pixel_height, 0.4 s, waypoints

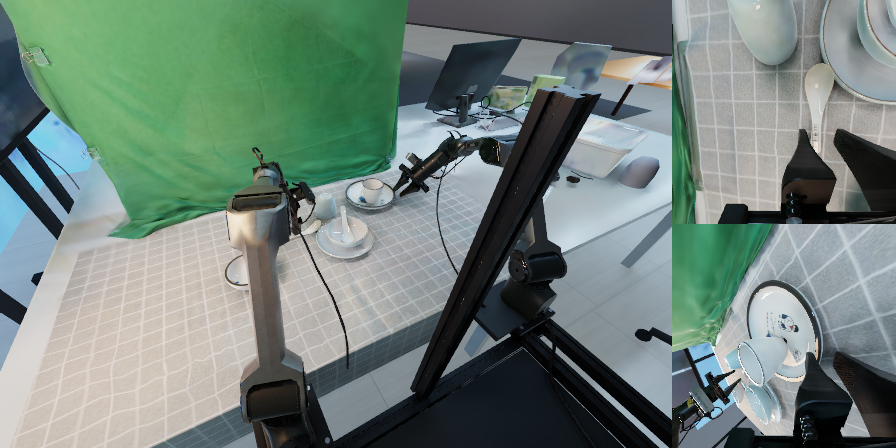R 233 563 870, -65 76 4, 76 65 -7, 28. L -129 556 659, 17 96 24, 43 14 -89, 38. Camera 602, 0 64 77, 100 0 0

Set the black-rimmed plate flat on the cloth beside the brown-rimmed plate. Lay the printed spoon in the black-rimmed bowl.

R394194023501500500472 L297234008500499499499
